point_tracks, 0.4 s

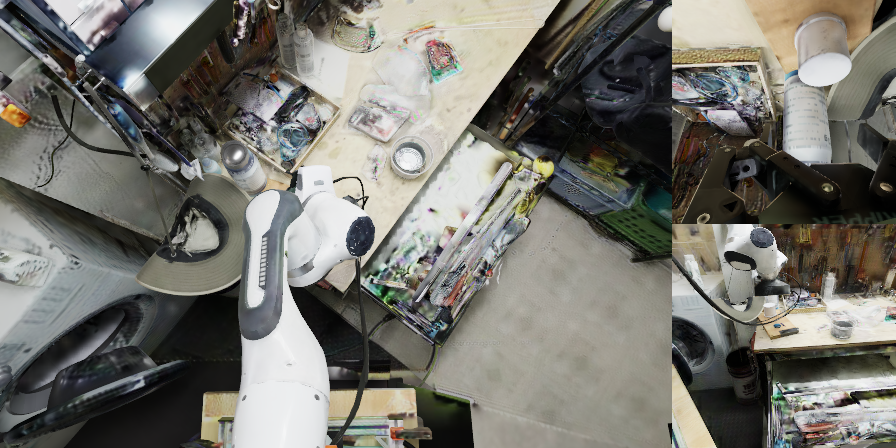R -143 -84 896, -54 -31 78, -64 75 -15, 88. Camera 1013, 0 -23 -97
0: (298.7, 201.7, 0.802)
1: (290.3, 171.6, 0.904)
2: (259.7, 205.7, 0.888)

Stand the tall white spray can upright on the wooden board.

0: (280.8, 180.8, 0.716)
1: (273.4, 152.0, 0.820)
2: (239.0, 188.9, 0.801)
